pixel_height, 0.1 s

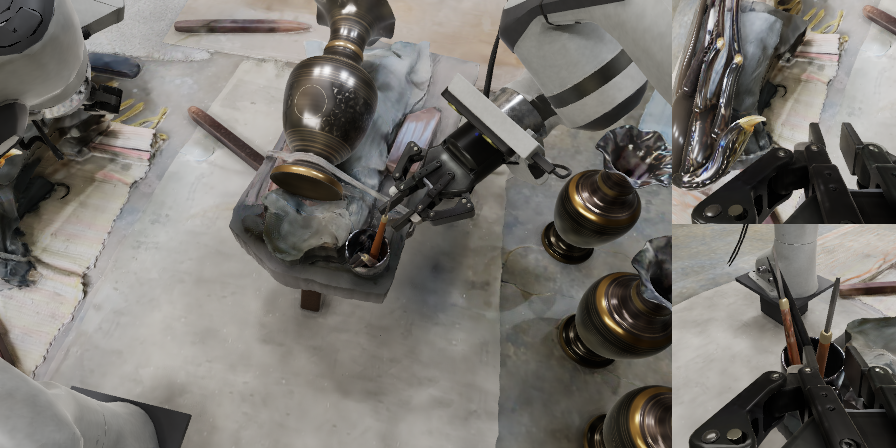R 78 542 342, -78 39 -49, -54 0 84, 27. L -325 399 415, -40 74 54, 90 43 8, 19. Camera 899, 0 86 52, 100 0 0

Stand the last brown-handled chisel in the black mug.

R394216358499500500499 L061099500500500500501
